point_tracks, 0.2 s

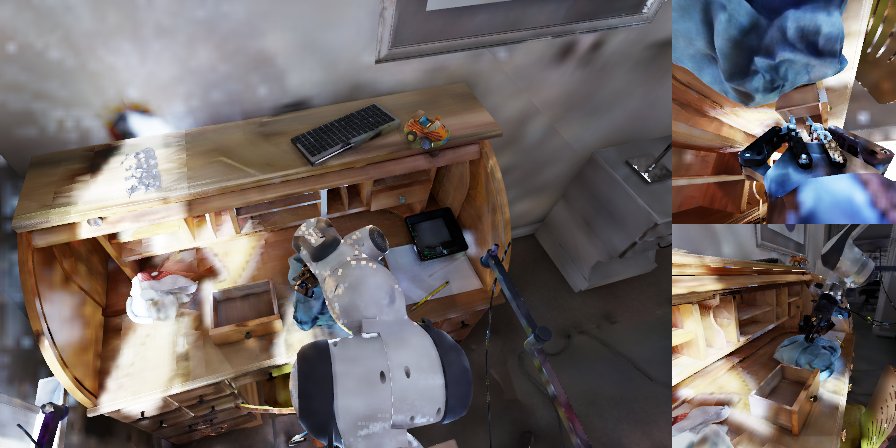R -112 168 1101, -61 40 68, -15 79 -59, 18. Camera 1334, 1 -60 -80
0: (321.3, 270.0, 1.019)
1: (297.8, 277.4, 1.112)
2: (295.0, 289.3, 1.089)

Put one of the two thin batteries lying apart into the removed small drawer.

0: (331.3, 267.7, 1.017)
1: (309.8, 273.1, 1.118)
2: (305.1, 284.2, 1.095)
